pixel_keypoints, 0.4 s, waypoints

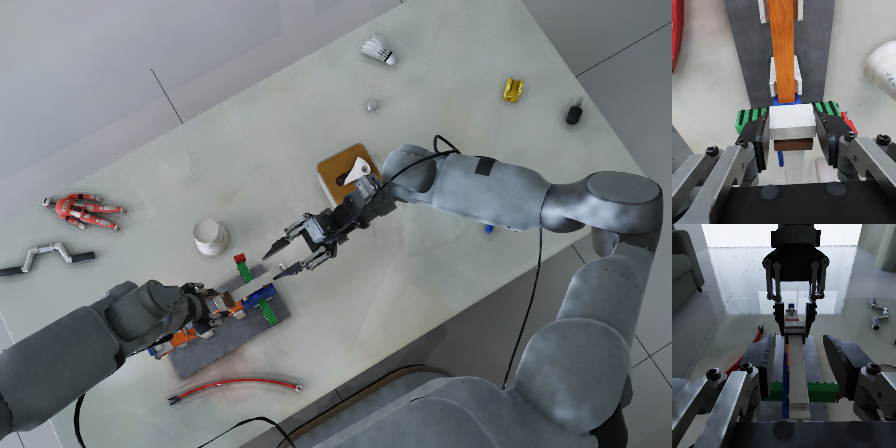R -114 77 1150, -82 54 17, -51 -84 21, 42. L -217 154 1215, 30 5 95, -51 -83 21, 34. Camera 1365, 0 -24 -97

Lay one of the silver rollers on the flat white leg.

R491510500447587500428540501 L359629513388615509393628514
